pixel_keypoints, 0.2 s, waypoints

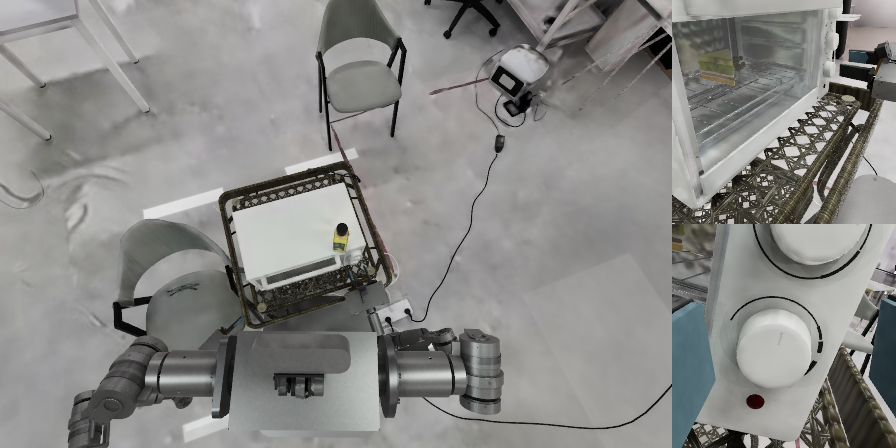R 86 187 1292, -30 -90 32, 91 -37 -17, 54. L -298 360 1127, 65 -69 33, 76 62 -20, 82. Camera 1412, 2 -34 -94

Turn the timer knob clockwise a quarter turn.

R531613507512576512530564501 L387699500424671500403641500
